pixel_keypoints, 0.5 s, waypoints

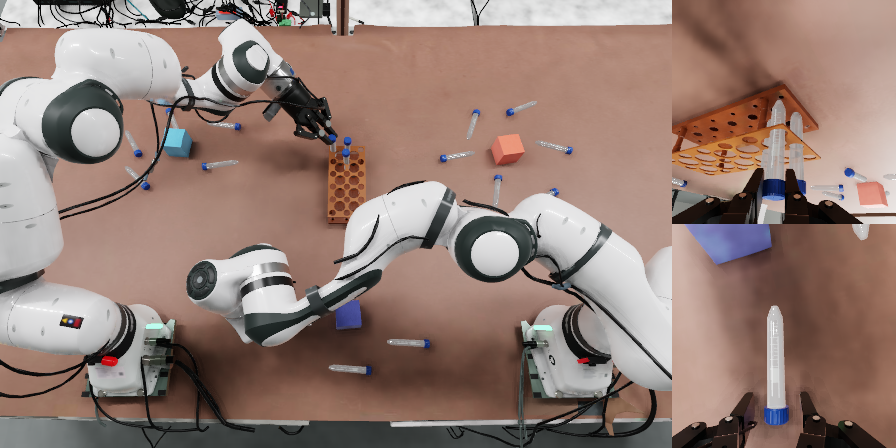R -151 230 1011, 25 39 89, -24 91 -34, 42. L -16 -233 1083, 64 59 49, 51 -80 31, 21. Camera 1045, -1 -35 -94

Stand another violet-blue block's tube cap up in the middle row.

R420620500442629493439641507 L465323503500360506489384502
